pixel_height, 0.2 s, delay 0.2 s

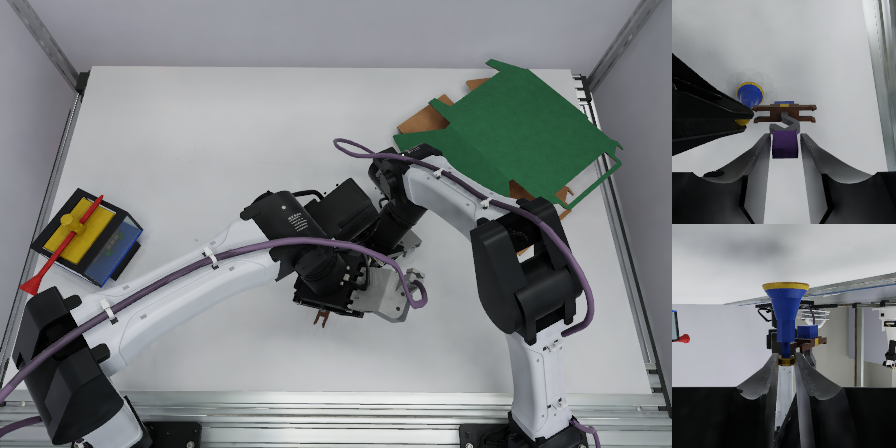R 9 775 256, -55 68 -49, 64 -4 -77, 14. L -12 722 207, 35 92 -15, -35 -2 -94, 20. Camera 860, 0 91 42, 100 0 0

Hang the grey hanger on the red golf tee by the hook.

R340277087503500502486 L327297138500500500480
